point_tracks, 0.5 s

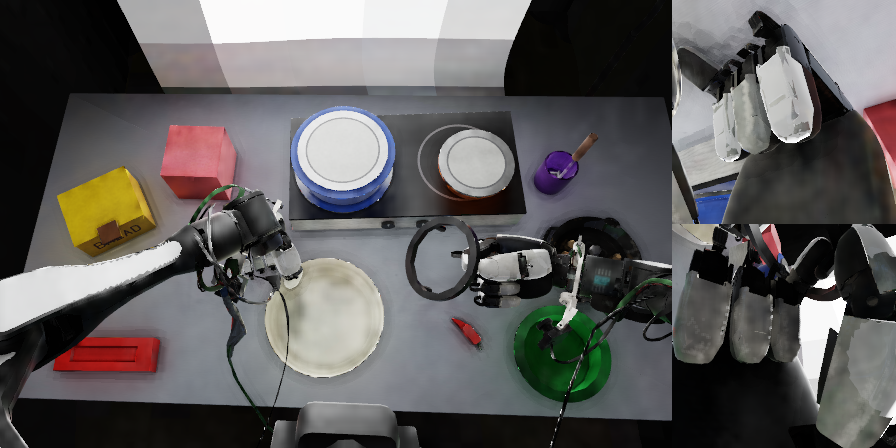R 188 55 678, -70 -49 -52, 58 3 -81, 8, tips 44 88 63, 46 54 69, 26 75 5, 39 74 -10, 51 73 -28. L -75 95 876, 60 64 48, -39 -30 87, 2, tips 21 -85 73, 20 -55 74, 18 -73 13, 35 -73 3, 51 -72 -7. Camera 870, -4 -36 -93
0: (522.6, 302.5, 0.741)
1: (468.7, 264.3, 0.690)
2: (485.7, 266.3, 0.667)
3: (0.044, 0.088, 0.063)
4: (0.046, 0.054, 0.069)
5: (0.026, 0.075, 0.005)
6: (0.039, 0.074, -0.010)
7: (0.051, 0.073, -0.028)
10: (244.6, 235.5, 0.818)
11: (290.5, 276.6, 0.886)
12: (294.4, 281.6, 0.867)
13: (0.021, -0.085, 0.073)
14: (0.020, -0.055, 0.074)
15: (0.018, -0.073, 0.013)
16: (0.035, -0.073, 0.003)
17: (0.051, -0.072, -0.007)

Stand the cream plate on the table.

0: (522.9, 302.6, 0.741)
1: (471.3, 264.6, 0.687)
2: (483.4, 266.1, 0.670)
3: (0.044, 0.089, 0.063)
10: (245.2, 238.0, 0.824)
11: (288.7, 276.4, 0.901)
12: (297.0, 286.7, 0.861)
13: (0.020, -0.094, 0.076)
14: (0.020, -0.051, 0.075)
